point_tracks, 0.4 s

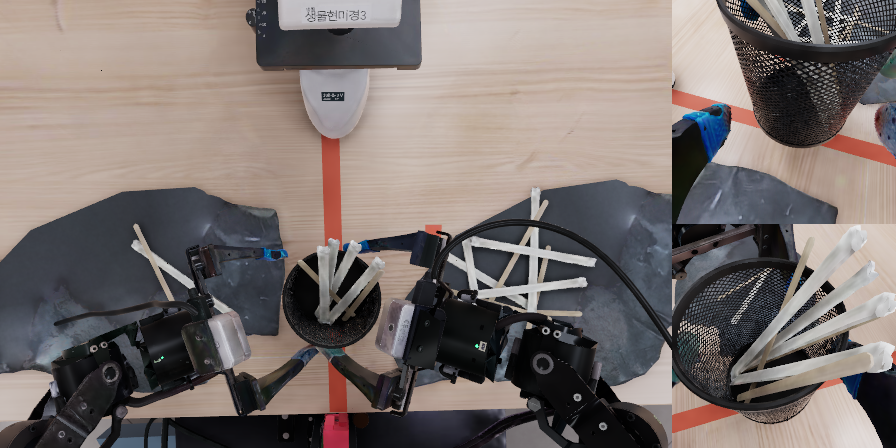R 3 70 576, -89 -22 40, 24 -97 2, 87. L -40 78 607, 89 -30 36, 32 95 -1, 92. Camera 706, 0 -1 -100
0: (462.3, 334.6, 0.528)
1: (325.0, 352.7, 0.576)
2: (352.6, 243.0, 0.577)
10: (178.2, 346.3, 0.564)
11: (314.1, 355.4, 0.606)
12: (278.2, 248.8, 0.608)

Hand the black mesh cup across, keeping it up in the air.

0: (462.3, 334.3, 0.528)
1: (330.4, 331.7, 0.576)
2: (347.2, 264.0, 0.577)
10: (203.6, 337.6, 0.573)
11: (335.9, 347.2, 0.615)
12: (299.9, 241.4, 0.617)
